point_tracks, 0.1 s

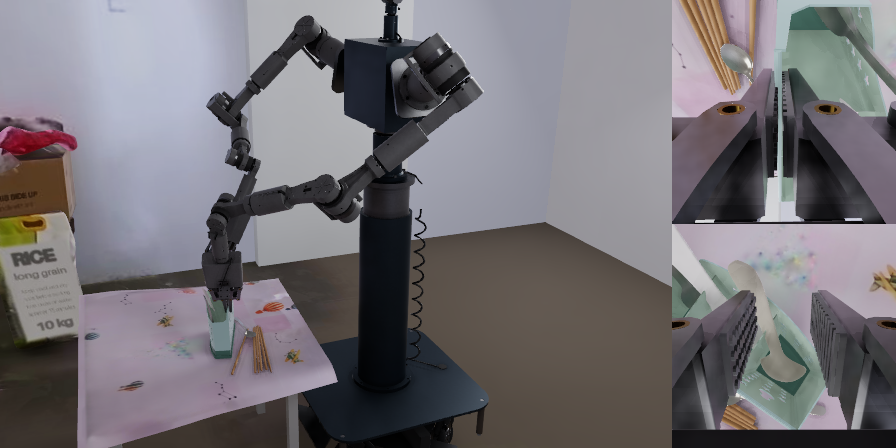R -352 137 1874, -38 93 -2, -63 -24 74, 28. L -292 222 1791, -3 69 72, -100 4 -8, 2. Base. Head 0 60. Camera 967, 0 -94 -34
0: (227.7, 233.0, 1.876)
1: (215.8, 274.8, 1.857)
2: (207.5, 269.8, 1.892)
10: (224.3, 277.8, 1.705)
11: (224.2, 306.0, 1.791)
12: (232.3, 305.6, 1.792)
base: (0.000, 0.000, 0.000)
head: (0.000, 1.045)

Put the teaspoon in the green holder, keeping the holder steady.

0: (231.5, 227.8, 1.880)
1: (219.8, 269.6, 1.859)
2: (211.2, 264.5, 1.896)
10: (224.3, 277.8, 1.705)
11: (224.5, 306.0, 1.791)
12: (232.0, 305.6, 1.792)
head: (0.000, 1.044)
